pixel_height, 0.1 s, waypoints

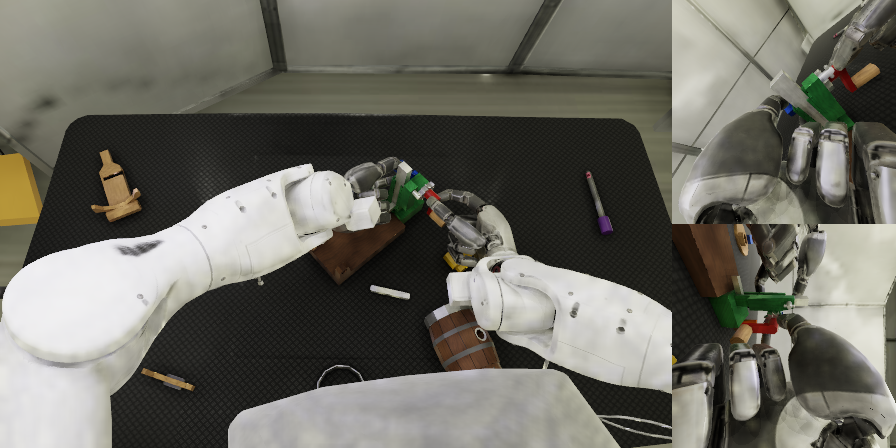R 167 685 365, -77 19 62, -57 -65 -51, 24, tips -40 -81 198, -36 -109 197, -18 -77 99, 1 -78 93, 19 -85 82. L 108 684 416, 91 5 41, -5 100 -3, 30, tips -47 79 196, -45 116 197, -21 74 101, -1 77 95, 18 83 84. Camera 786, 0 91 42, 100 0 0

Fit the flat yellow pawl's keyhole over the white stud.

R446205105500500500508t499503501i499497501 L388177103500499501509t499497501i499504501l500500500
